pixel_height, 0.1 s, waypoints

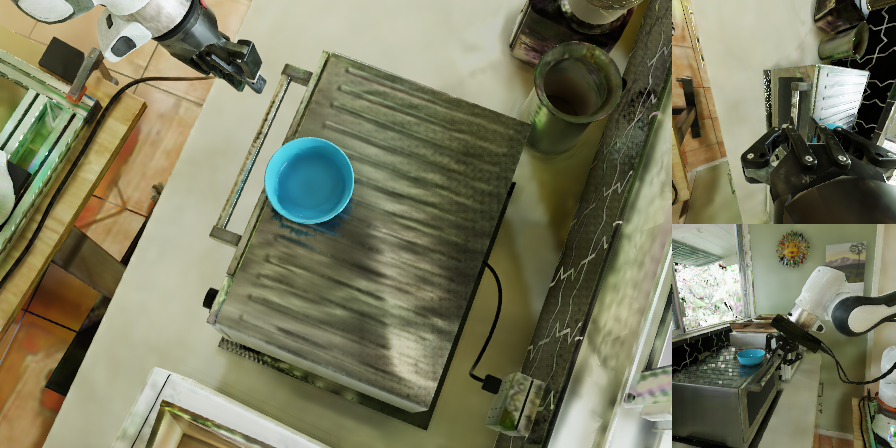R -120 1077 460, 50 85 -20, 79 -53 -31, 32. Camera 1372, 0 97 24, 100 0 0

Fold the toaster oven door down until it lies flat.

R266098257500500500499
